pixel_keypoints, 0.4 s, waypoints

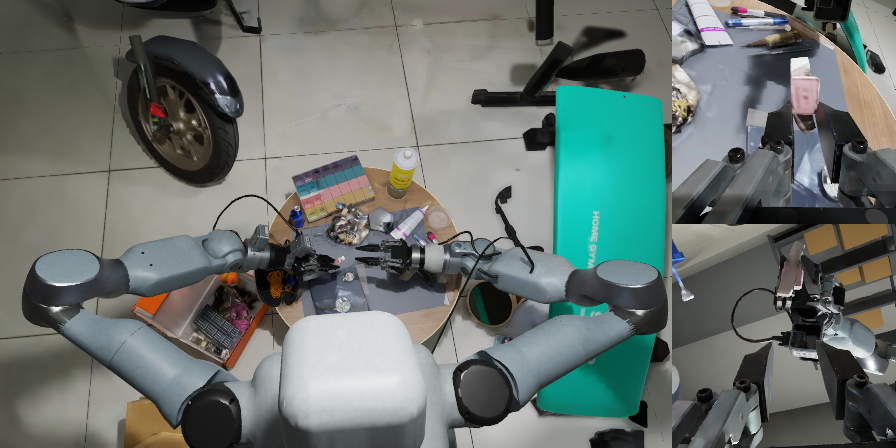R 60 75 1126, -100 -5 5, -7 79 -61, 30. L -1 106 1167, 90 15 42, 18 74 -64, 15. Camera 1258, 0 -34 -94

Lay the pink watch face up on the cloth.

R576548500529530502528559498 L458566493498577513494565508
